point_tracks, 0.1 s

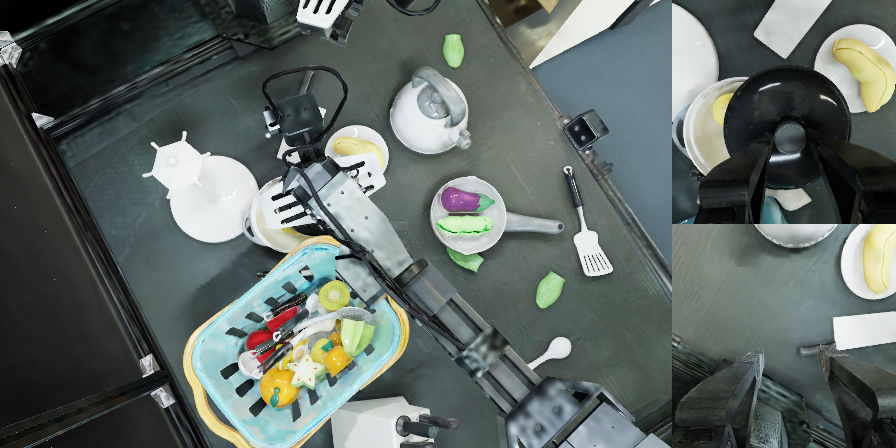R 16 -272 673, 20 26 95, -40 90 -17, 41. L -27 -43 684, -12 -12 98, 93 -37 7, 26. Camera 759, 0 -17 -99
0: (329.7, -40.8, 0.560)
1: (356.5, 8.1, 0.678)
2: (339.1, 45.1, 0.668)
10: (325.4, 199.8, 0.566)
11: (331.7, 187.5, 0.685)
12: (301.3, 199.4, 0.682)

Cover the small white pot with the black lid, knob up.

0: (329.5, -40.9, 0.560)
1: (356.2, 8.4, 0.678)
2: (339.1, 44.7, 0.668)
10: (320.3, 197.4, 0.553)
11: (318.2, 185.8, 0.671)
12: (304.6, 191.0, 0.670)
